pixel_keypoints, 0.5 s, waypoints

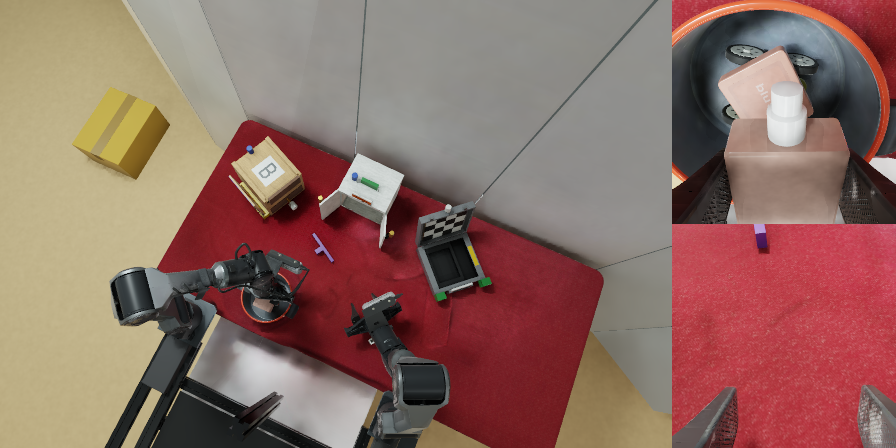R 79 223 1235, -31 -48 82, 90 -42 10, 57. L -184 190 1173, -2 41 91, 91 38 -15, 49. Camera 1290, -1 -27 -96

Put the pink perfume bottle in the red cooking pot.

R544660500516625500539609500 L425589500440615501420601498
